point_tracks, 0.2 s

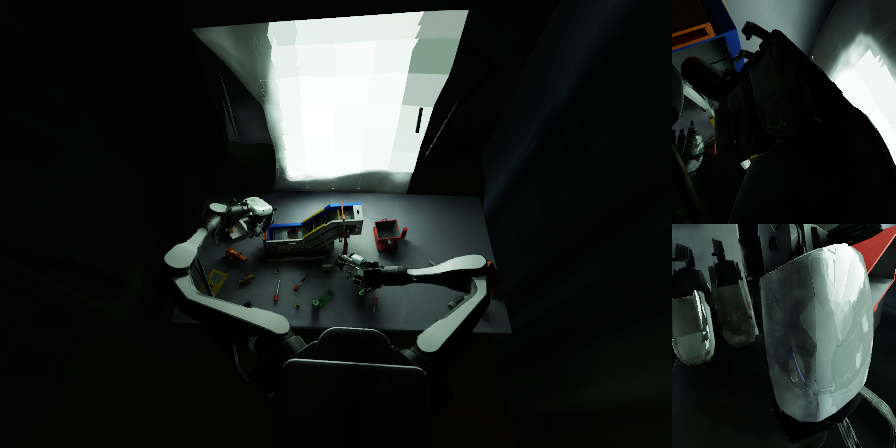R 46 126 1284, -43 -64 63, -29 -57 -77, 1, tips 31 85 70, 33 57 73, 27 73 8, 43 70 -3, 56 69 -17. L -266 33 1275, 34 78 52, 47 -62 63, 2, tips 28 -83 75, 28 -53 77, 22 -72 16, 38 -71 6, 54 -70 -5. Camera 1221, 2 -54 -84
0: (364.1, 282.9, 1.208)
1: (349.2, 259.8, 1.293)
2: (347.7, 256.9, 1.276)
3: (0.031, 0.085, 0.070)
4: (0.033, 0.057, 0.073)
5: (0.027, 0.073, 0.008)
6: (0.043, 0.070, -0.003)
7: (0.056, 0.069, -0.017)
10: (247.5, 206.4, 1.212)
11: (264.8, 231.2, 1.282)
12: (261.2, 235.0, 1.268)
13: (0.028, -0.083, 0.075)
14: (0.028, -0.053, 0.077)
15: (0.022, -0.072, 0.016)
16: (0.038, -0.071, 0.006)
17: (0.054, -0.070, -0.005)

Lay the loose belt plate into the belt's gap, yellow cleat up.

0: (375.0, 282.2, 1.195)
1: (357.5, 261.4, 1.284)
2: (355.0, 258.4, 1.265)
10: (237.8, 211.5, 1.194)
11: (259.3, 232.5, 1.272)
12: (255.6, 238.5, 1.253)
16: (0.037, -0.071, 0.006)
